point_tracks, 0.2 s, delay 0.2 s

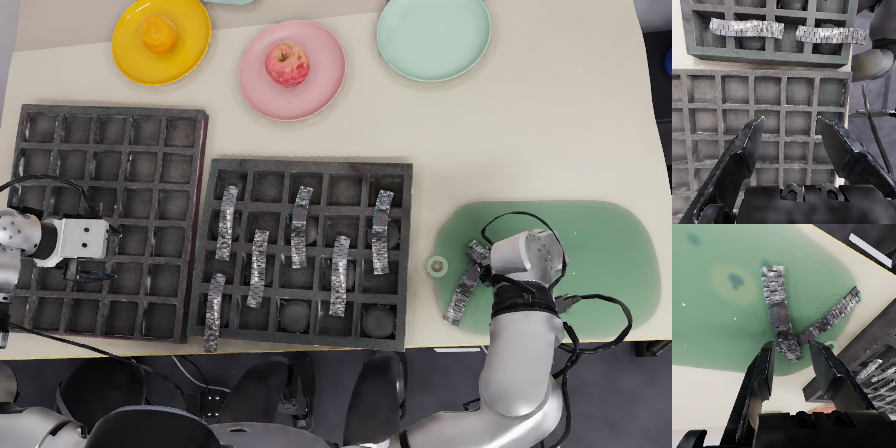R 234 71 793, 4 21 98, -94 34 -4, 37. L -332 45 814, 48 21 85, -2 97 -23, 58. Camera 867, -16 -22 -96
0: (523.2, 260.9, 0.676)
1: (516.8, 266.5, 0.795)
2: (480.3, 280.1, 0.792)
10: (34.1, 239.0, 0.712)
11: (108.0, 280.8, 0.805)
12: (114.2, 228.8, 0.823)

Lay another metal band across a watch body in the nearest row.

0: (524.6, 264.1, 0.691)
1: (516.2, 264.6, 0.811)
2: (485.3, 286.4, 0.806)
10: (34.2, 239.0, 0.712)
11: (108.2, 280.8, 0.805)
12: (114.3, 228.7, 0.823)
